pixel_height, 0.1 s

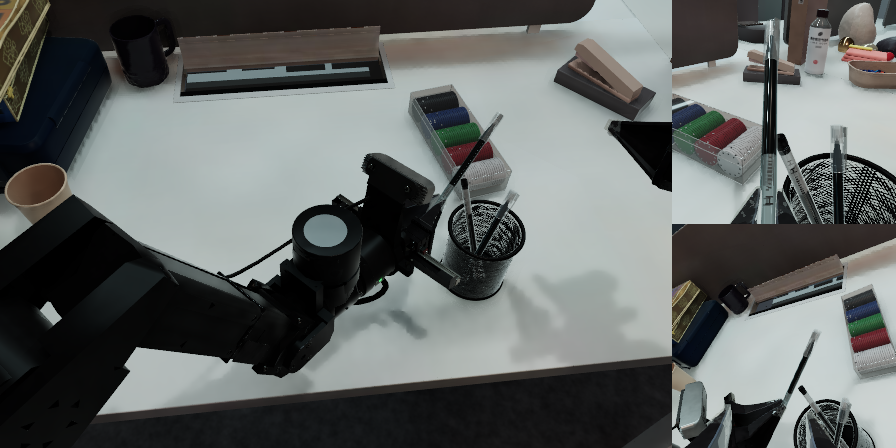R 250 316 344, -53 31 79, 79 53 32, 37. L 113 480 406, 71 7 70, 70 -7 -71, 7. Camera 605, 0 79 62, 100 0 0

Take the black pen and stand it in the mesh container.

R633136289500500500499 L464175173520512483493
